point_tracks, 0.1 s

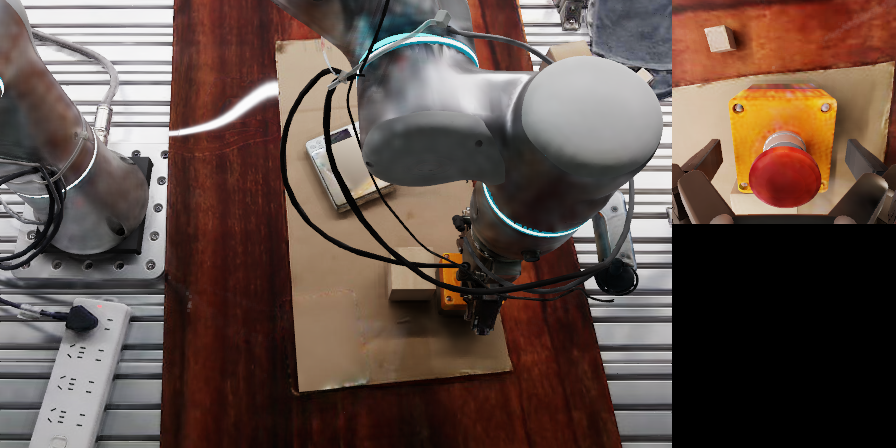R 178 78 811, 0 37 93, -1 93 -37, 95. Camera 843, 0 -37 -93
0: (488.5, 252.7, 0.700)
1: (464.7, 241.7, 0.833)
2: (470.8, 324.0, 0.790)

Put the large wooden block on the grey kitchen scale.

0: (492.2, 248.3, 0.685)
1: (468.0, 237.6, 0.818)
2: (474.4, 321.7, 0.775)
